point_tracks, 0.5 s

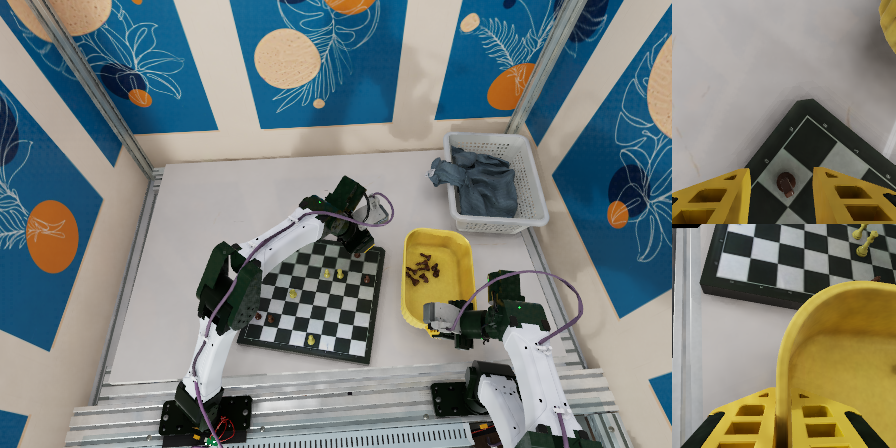R 214 228 866, -70 19 69, 9 -93 36, 5. L 70 35 1003, 46 26 85, 48 73 -48, 30. Camera 954, -2 -55 -83
0: (481.9, 324.4, 0.783)
1: (430.7, 330.7, 0.861)
2: (430.8, 319.4, 0.870)
10: (342.0, 226.0, 0.901)
11: (367.7, 244.8, 0.991)
12: (357.9, 230.6, 1.015)

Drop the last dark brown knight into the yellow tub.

0: (481.9, 324.4, 0.783)
1: (430.7, 329.6, 0.862)
2: (430.8, 320.6, 0.869)
10: (340.1, 229.9, 0.906)
11: (364.1, 249.5, 0.997)
12: (354.4, 235.1, 1.021)
